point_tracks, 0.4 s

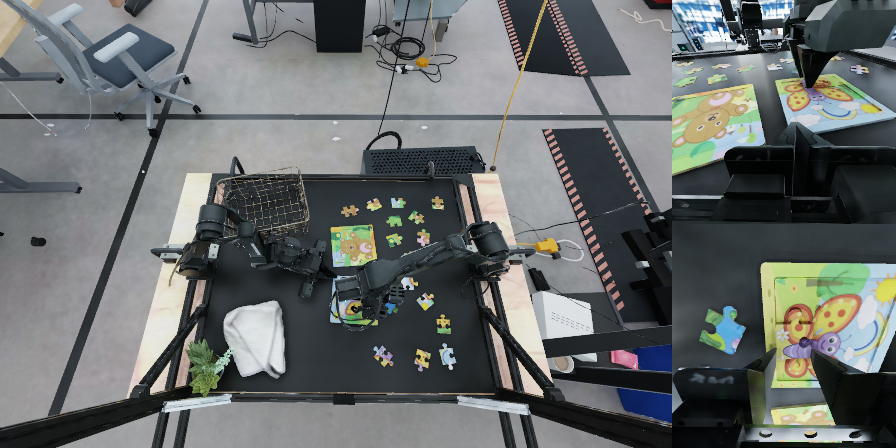R 102 223 875, 0 42 91, -100 -8 4, 39. L -9 172 907, 90 37 22, -27 88 -39, 0. Camera 910, 0 -42 -91
0: (372.5, 286.3, 0.766)
1: (377.4, 295.3, 0.874)
2: (358.8, 293.5, 0.877)
10: (299.3, 263.7, 0.881)
11: (332.4, 279.1, 0.903)
12: (334.1, 273.3, 0.911)

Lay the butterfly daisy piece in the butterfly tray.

0: (372.2, 287.1, 0.766)
1: (376.6, 295.9, 0.873)
2: (359.0, 294.2, 0.876)
10: (299.3, 264.0, 0.882)
11: (332.2, 279.5, 0.906)
12: (333.9, 273.7, 0.913)
